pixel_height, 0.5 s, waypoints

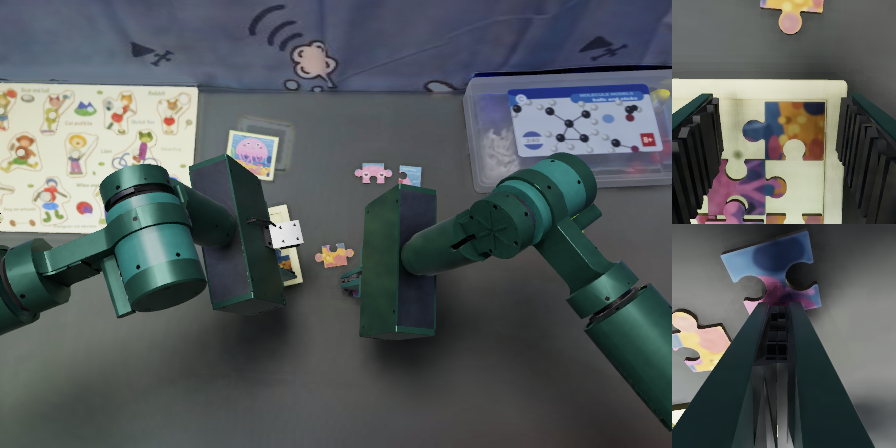R 21 691 129, -36 93 2, -6 0 -100, 2. L -71 677 158, 26 96 6, 23 -1 -97, 45. Camera 714, 0 96 28, 100 0 0

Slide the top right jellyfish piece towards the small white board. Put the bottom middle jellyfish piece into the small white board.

R375243037499514500499 L316255036504507501499
